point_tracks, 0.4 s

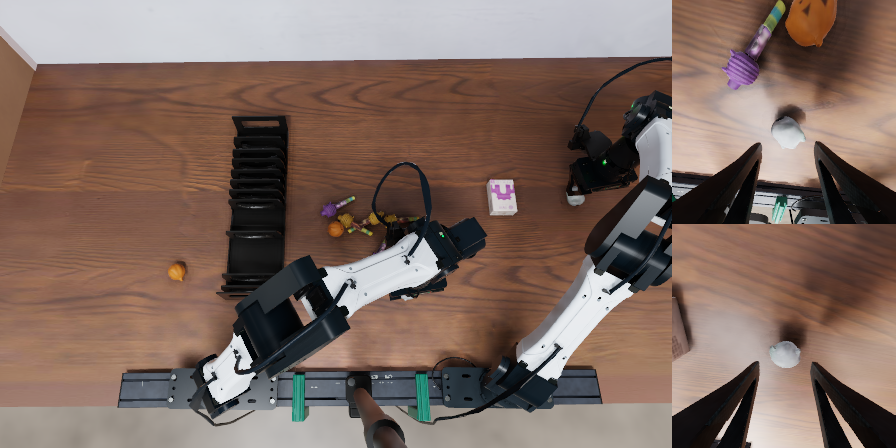R 526 -77 916, 1 33 94, 98 -18 5, 49. L 141 118 844, 1 34 94, 98 -17 5, 53. Camera 899, -1 -34 -94
0: (617.2, 161.3, 0.803)
1: (567.5, 190.6, 0.914)
2: (598.5, 185.0, 0.918)
10: (418.2, 269.6, 0.731)
11: (426.2, 280.7, 0.846)
12: (389.9, 287.5, 0.842)

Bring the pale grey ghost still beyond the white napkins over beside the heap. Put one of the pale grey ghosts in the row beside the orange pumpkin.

0: (607.4, 173.0, 0.838)
1: (560.4, 200.1, 0.949)
2: (590.7, 194.6, 0.953)
10: (413.0, 276.3, 0.773)
11: (421.0, 286.5, 0.887)
12: (386.3, 292.7, 0.883)
